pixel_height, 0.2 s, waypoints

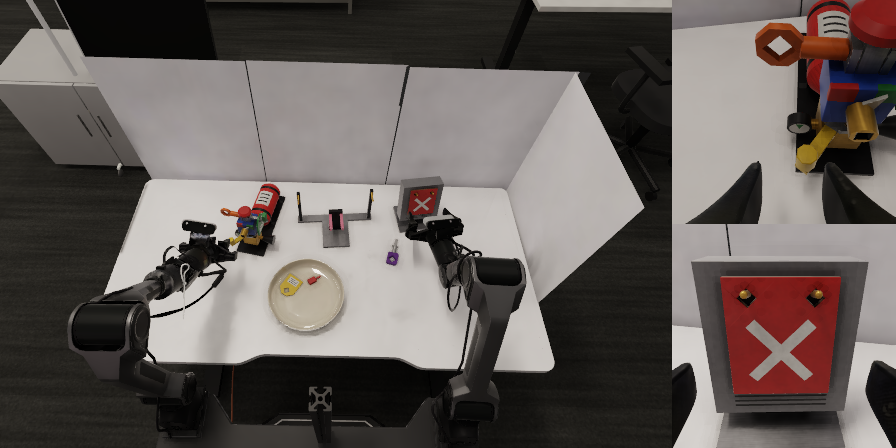R 269 908 638, -13 21 97, 99 1 13, 94. L -298 904 542, 15 64 76, 98 -1 -18, 31. Camera 1028, 1 83 55, 100 -1 0

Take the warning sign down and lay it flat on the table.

R428215120500500500501 L220246138500504500501
